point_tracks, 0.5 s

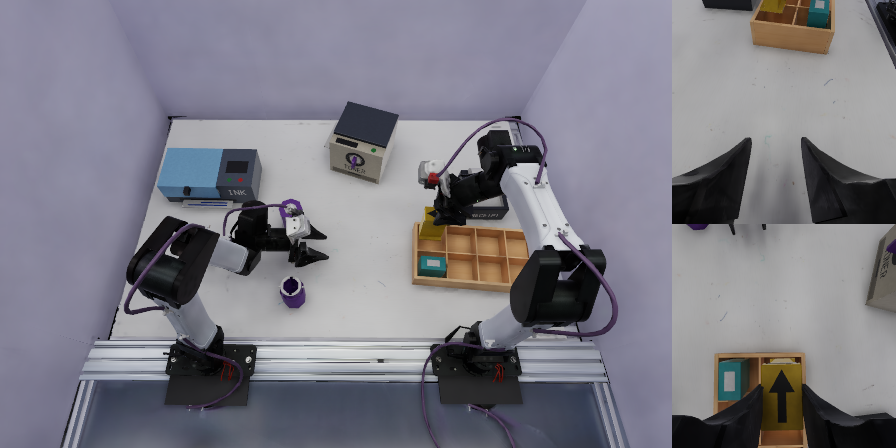R 230 -24 901, -66 28 70, 10 -89 45, 38. L -32 54 983, 98 0 22, 10 87 -48, 51. Camera 957, -1 -47 -88
0: (484.9, 196.5, 0.817)
1: (436.7, 224.8, 0.888)
2: (436.3, 202.6, 0.914)
10: (274.7, 246.2, 0.957)
11: (324.5, 258.8, 0.966)
12: (322.1, 233.3, 1.000)

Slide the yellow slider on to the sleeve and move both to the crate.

0: (491.5, 197.8, 0.822)
1: (441.8, 218.4, 0.899)
2: (441.6, 210.8, 0.908)
10: (274.8, 246.3, 0.958)
11: (324.5, 259.0, 0.967)
12: (322.1, 233.3, 1.001)
